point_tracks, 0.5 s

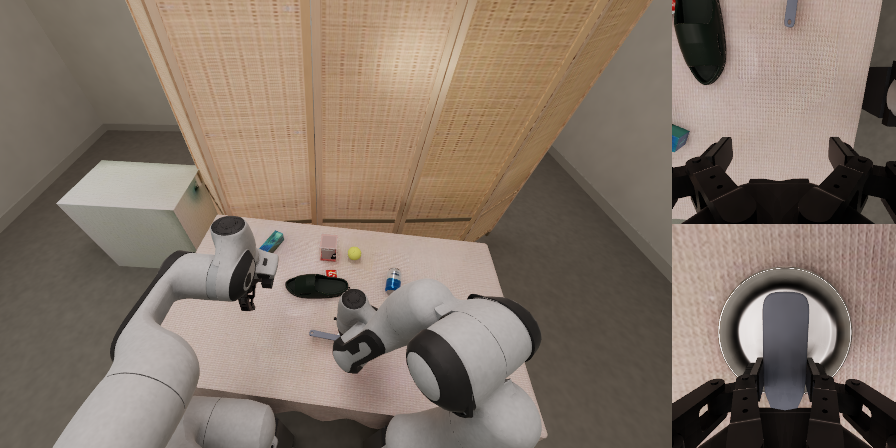R 40 430 1019, -3 67 74, -18 73 -66, 34. L -248 213 839, -5 64 76, -5 76 -65, 85. Camera 1096, 3 -67 -74
0: (349.0, 327.1, 0.930)
1: (347.9, 332.4, 1.037)
2: (345.7, 347.2, 1.001)
10: (247.4, 273.6, 0.747)
11: (250.9, 310.0, 0.805)
12: (259.1, 278.2, 0.873)

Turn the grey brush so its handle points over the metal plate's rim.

0: (348.7, 329.1, 0.935)
1: (346.7, 338.7, 1.031)
2: (346.7, 344.2, 1.018)
